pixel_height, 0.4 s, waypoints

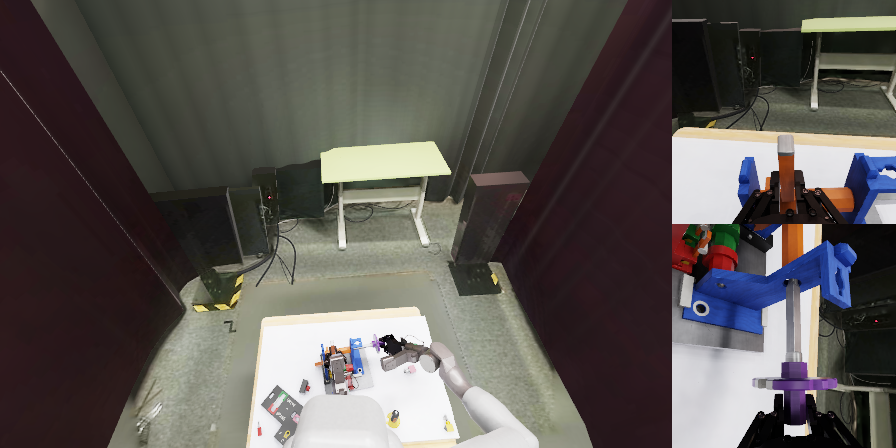R 153 1269 544, -62 62 49, -13 -69 71, 20. L -53 1217 496, -18 26 95, 98 0 18, 14. Camera 1386, -2 71 71, 100 3 0

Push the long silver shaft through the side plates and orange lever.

R378344117500500500480 L333350169500500500486
